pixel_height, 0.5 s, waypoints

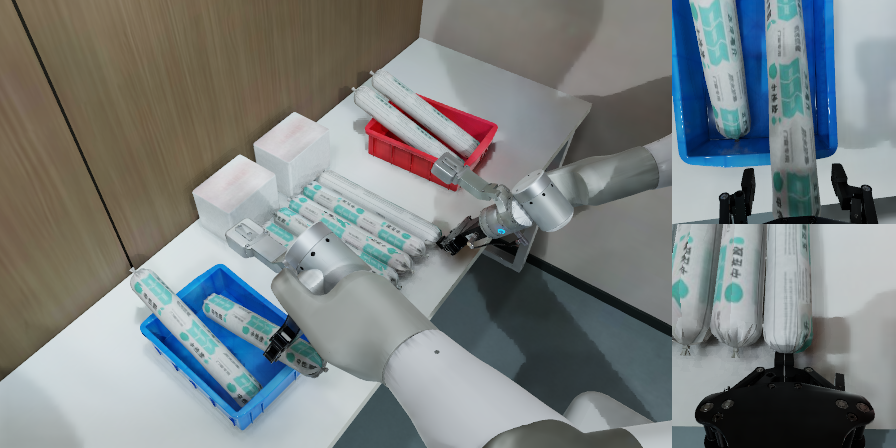R 202 892 734, -47 81 35, 60 0 80, 0. L -69 770 456, -23 95 21, 66 0 75, 64. Camera 919, 0 75 66, 100 1 0

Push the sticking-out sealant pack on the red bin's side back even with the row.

R441242022500500499500 L291337149500500500501
